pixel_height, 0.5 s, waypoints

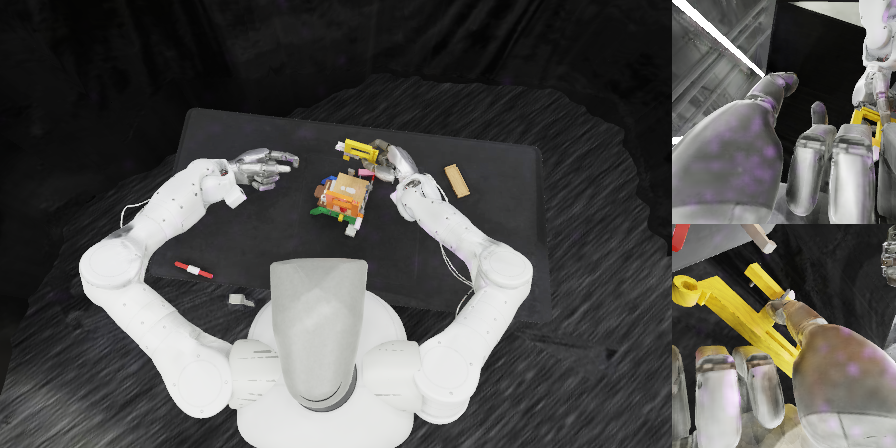R 75 1107 551, -84 43 32, -35 1 -94, 9, tips -39 -87 194, -40 -102 194, -24 -78 98, -3 -82 92, 18 -87 80. L -121 955 445, 92 -24 -31, 38 71 59, 30, tips -45 74 197, -44 111 197, -25 75 101, -5 78 96, 15 80 86. Camera 1288, -1 96 30, 100 1 0

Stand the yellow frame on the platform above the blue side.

R364157173499501502491t500501500i500500500r500500500 L291167333500500500503t500500500i500499500l500500500
